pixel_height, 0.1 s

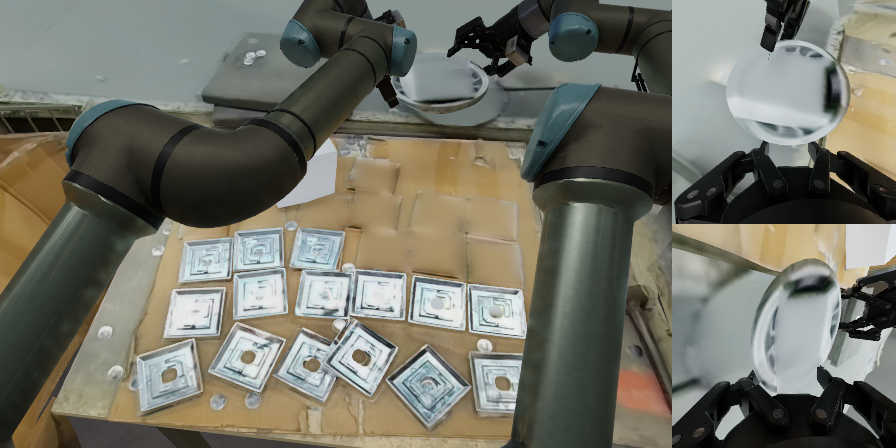R 270 606 958, -58 75 31, -78 -62 4, 88. L 102 630 888, 42 90 10, 24 0 -97, 65. Camera 663, -2 77 64, 100 2 0

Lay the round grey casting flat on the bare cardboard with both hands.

R460064062500499501500 L391093038501501499501
